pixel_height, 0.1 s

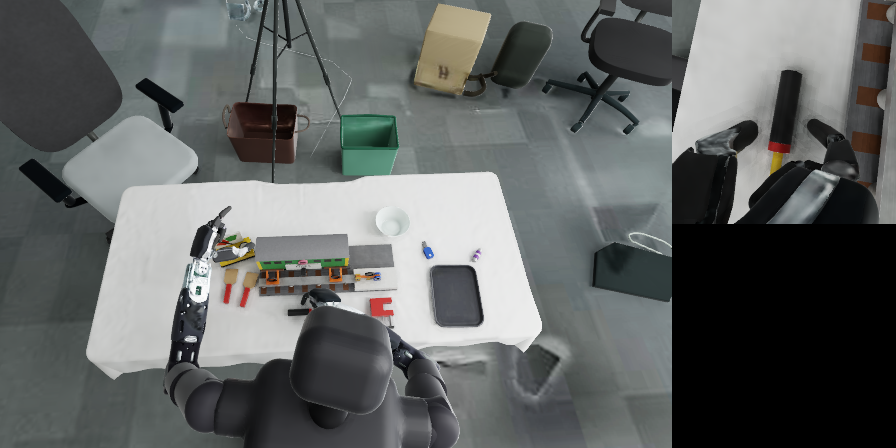R -78 1178 303, -46 88 -10, -21 0 98, 44, tips 17 9 127, 21 81 148, 6 39 86, -11 34 83, -29 33 81. L -255 950 487, 71 19 67, -51 -52 68, 97, tips -35 -22 121, -43 99 140, -11 34 85, 6 36 82, 22 39 80. Camera 1197, 1 89 46, 100 -2 0

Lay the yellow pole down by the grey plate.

R305312014500500500499t500500500i500500500
